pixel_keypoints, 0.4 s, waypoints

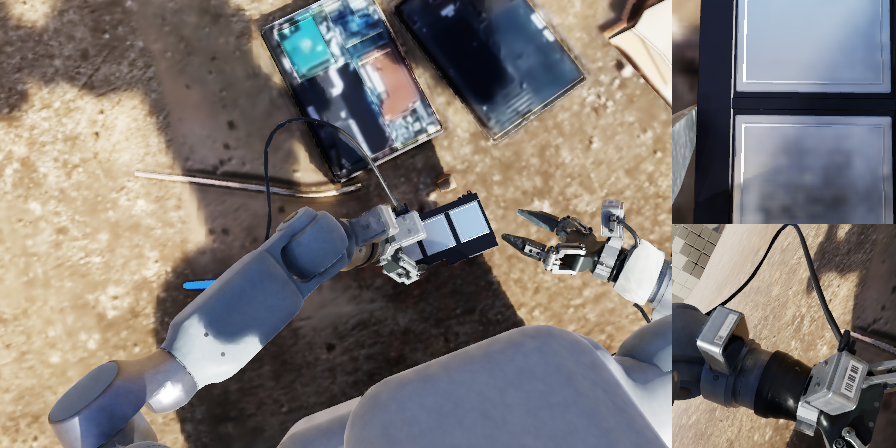R 241 -1 1169, -90 -37 25, 38 -33 86, 101. L 134 31 1389, 57 1 82, 36 90 -25, 85. Camera 1452, 0 -16 -99

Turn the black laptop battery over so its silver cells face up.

R755547500663522498681477502 L550536525588566532571496523
